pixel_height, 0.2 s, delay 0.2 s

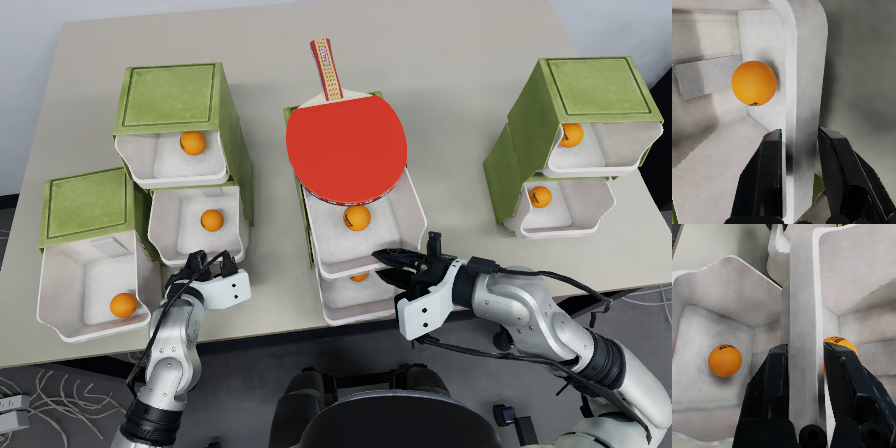R 60 516 192, -79 45 40, -15 -79 59, 21. L -220 642 245, -7 60 79, 5 80 -60, 20. Camera 694, 0 90 44, 100 0 0

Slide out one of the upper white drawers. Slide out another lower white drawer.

R386281180499500501497 L202278053499500500497
